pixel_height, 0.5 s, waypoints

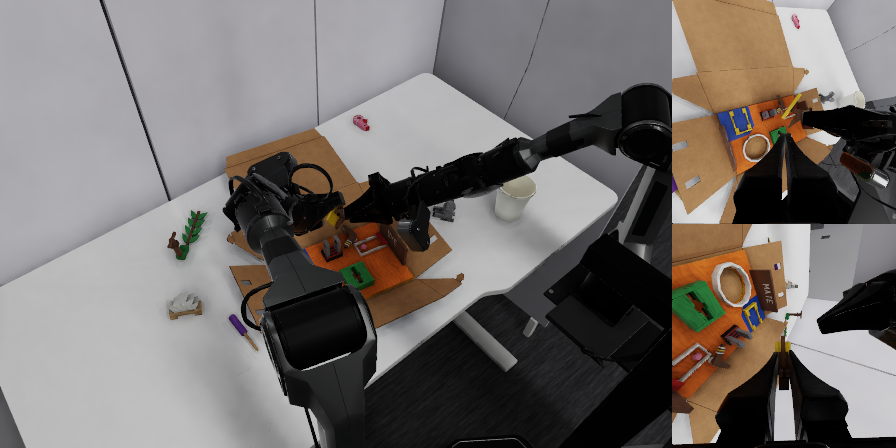R 34 726 636, -89 46 0, -46 -88 -10, 12. L -31 693 596, 34 78 53, 89 -45 9, 0. Camera 879, 0 76 64, 100 0 0

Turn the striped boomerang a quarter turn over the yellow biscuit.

R363216125465546469488 L326218147469453470500
